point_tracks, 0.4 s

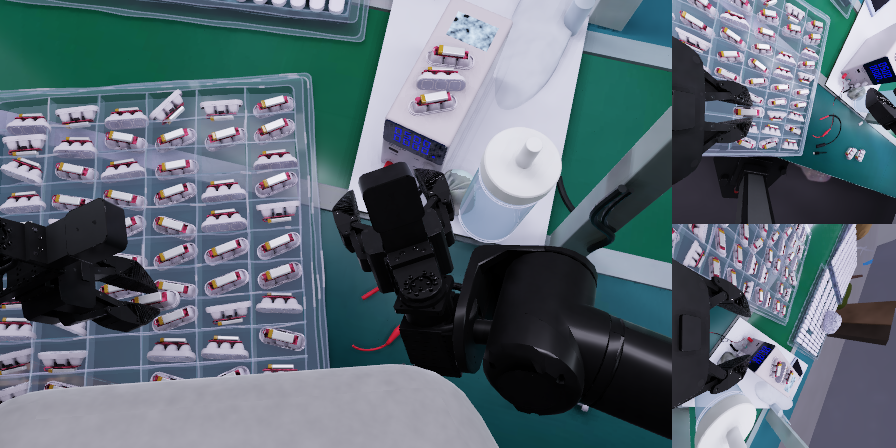R 57 -49 787, -11 -55 83, 95 -31 -8, 74. L -226 93 806, 46 26 85, 22 90 -39, 22. Camera 891, 0 -31 -95
0: (403.7, 240.7, 0.687)
1: (346.9, 195.5, 0.791)
2: (422.1, 170.7, 0.783)
10: (71.8, 282.2, 0.703)
11: (152.0, 317.0, 0.797)
12: (148.4, 284.4, 0.814)

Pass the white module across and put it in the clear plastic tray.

0: (431.6, 120.8, 0.662)
1: (383.9, 105.3, 0.779)
2: (464.7, 102.3, 0.772)
10: (41.5, 309.8, 0.736)
11: (110.5, 328.9, 0.843)
12: (110.0, 313.4, 0.849)
